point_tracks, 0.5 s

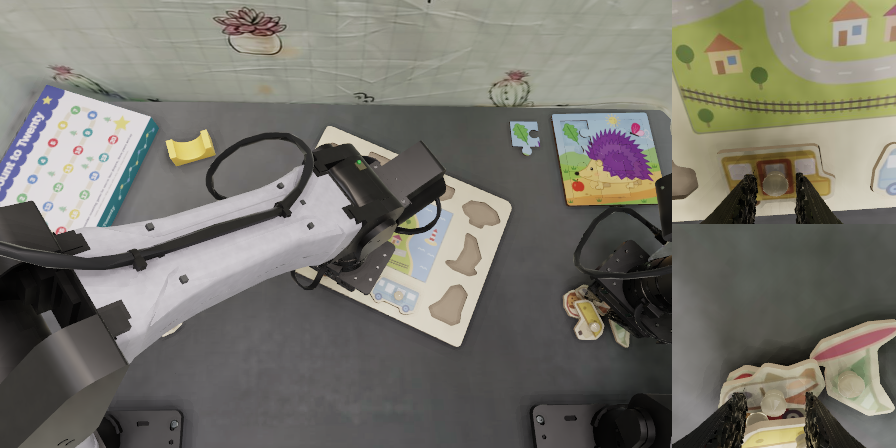R 342 99 604, -2 29 96, 66 73 -20, 32. L 7 53 613, -2 30 95, 85 50 -14, 22. Camera 627, 1 -29 -96
0: (668.3, 286.1, 0.489)
1: (587.9, 285.9, 0.609)
2: (619.1, 316.6, 0.599)
10: (344.7, 240.1, 0.499)
11: (354.9, 272.9, 0.610)
12: (327.5, 256.5, 0.616)

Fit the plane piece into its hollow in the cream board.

0: (668.0, 285.6, 0.490)
1: (597.2, 294.8, 0.607)
2: (609.2, 306.8, 0.603)
10: (344.5, 239.5, 0.492)
11: (357.6, 275.1, 0.603)
12: (323.1, 254.3, 0.610)
